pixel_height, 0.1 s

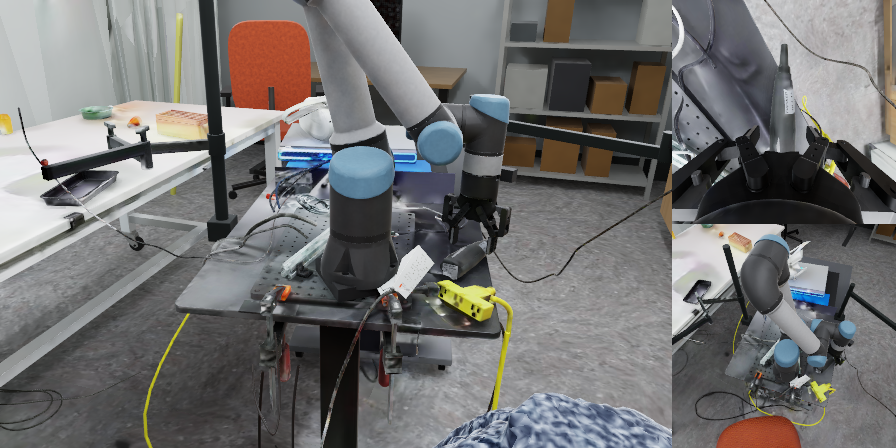R 282 507 1095, -5 100 -6, 79 0 -62, 72. Camera 534, 0 39 92, 100 0 0

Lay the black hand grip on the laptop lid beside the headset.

R470250013500500501501
